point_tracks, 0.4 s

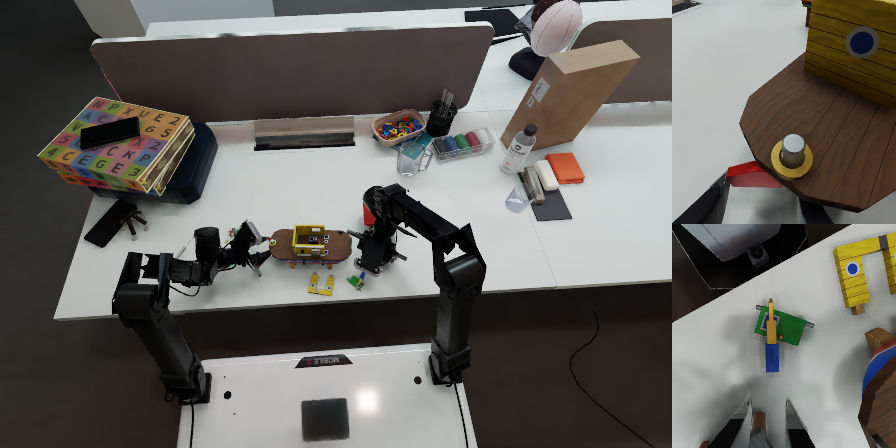R 91 104 1009, -23 69 68, -89 -43 13, 21. L -195 61 1055, 76 -22 60, 55 72 -42, 40. Camera 981, -1 -50 -87
0: (382.7, 232.0, 0.927)
1: (375.6, 264.8, 1.006)
2: (362.3, 258.3, 1.012)
10: (229.4, 256.7, 0.983)
11: (273.5, 253.1, 1.042)
12: (263.7, 237.4, 1.068)

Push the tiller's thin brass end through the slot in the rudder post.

0: (380.2, 235.8, 0.927)
1: (374.9, 267.4, 1.009)
2: (361.6, 261.1, 1.016)
10: (229.4, 256.7, 0.983)
11: (272.6, 251.6, 1.045)
12: (264.6, 238.8, 1.066)
